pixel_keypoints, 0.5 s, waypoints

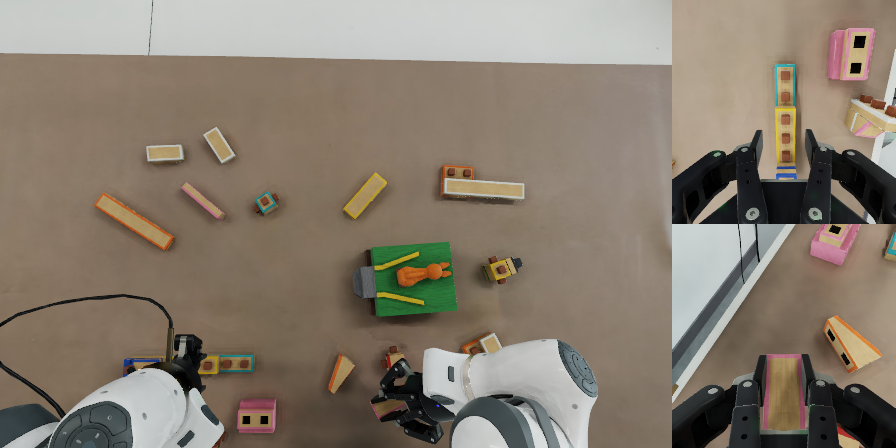R 82 317 748, -62 43 66, -45 -88 15, 31. L -228 246 717, -3 15 99, -1 99 -15, 48. Camera 864, 2 -15 -99

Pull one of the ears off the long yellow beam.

R635763541585793536578778529 L342746504365757503367688504
